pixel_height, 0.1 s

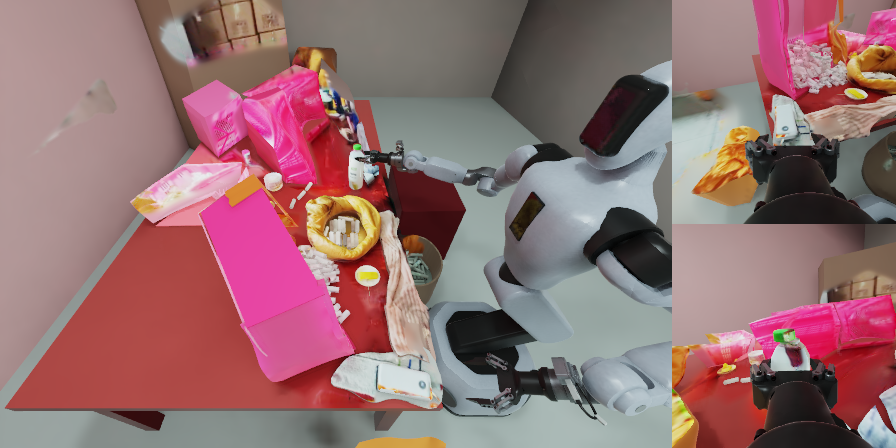R 117 743 1282, -90 14 41, 42 10 90, 78. L 353 808 226, -77 60 21, 27 2 96, 90. Camera 948, 0 70 72, 100 0 0

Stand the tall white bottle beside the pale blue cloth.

R355152204500503500460
